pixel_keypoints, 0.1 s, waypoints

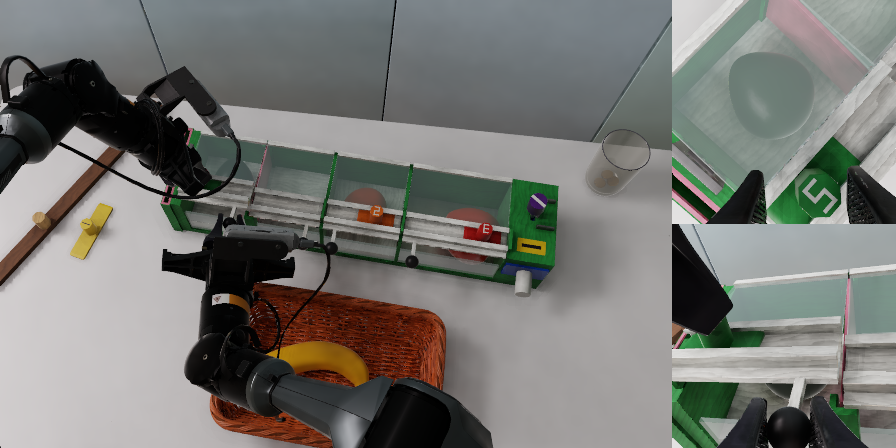R -141 1 905, -11 -69 72, 97 7 22, 18. L -188 -74 906, 37 31 88, 57 66 -48, 31. Camera 939, 0 -41 -91

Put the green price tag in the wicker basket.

R394597492383493492406496491 L309366502373439502356406500
